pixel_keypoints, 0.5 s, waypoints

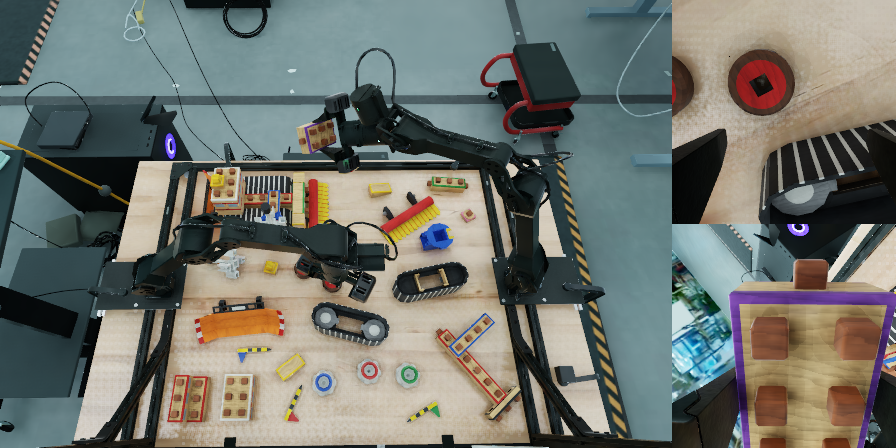R -41 -214 965, -79 -9 61, 19 90 39, 63. L 1 145 965, 3 44 90, 89 40 -23, 78. Camera 1016, 0 -43 -90

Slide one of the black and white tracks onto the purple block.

R524365500482356508485381492 L497587462513641451496581479
